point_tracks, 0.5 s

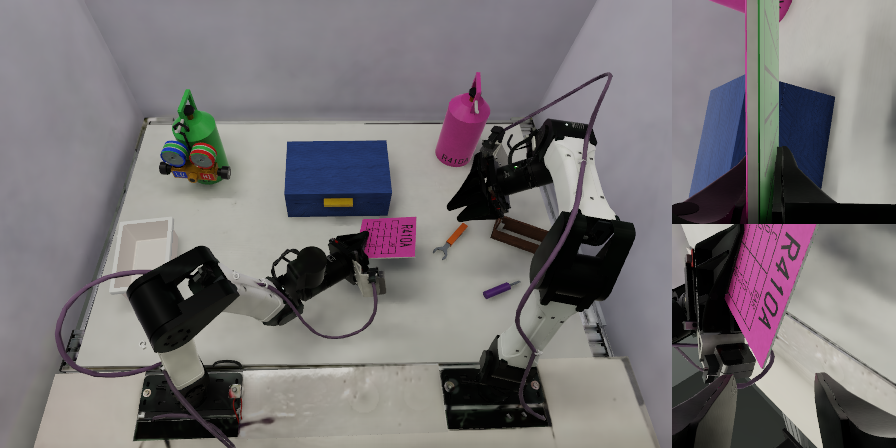R 248 -31 866, -80 25 55, 59 51 62, 40. L 64 32 936, 81 -42 41, 17 84 52, 3. Camera 939, 0 -52 -85
0: (520.4, 191.1, 0.800)
1: (452.6, 200.3, 0.847)
2: (464.9, 216.3, 0.885)
10: (319.8, 263.5, 0.886)
11: (365.9, 242.8, 0.942)
12: (364.5, 234.1, 0.930)

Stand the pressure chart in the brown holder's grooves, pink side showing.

0: (498.3, 209.8, 0.840)
1: (433.9, 204.2, 0.860)
2: (437.8, 227.2, 0.895)
10: (323.2, 255.8, 0.876)
11: (370.4, 230.5, 0.920)
12: (368.4, 223.1, 0.909)
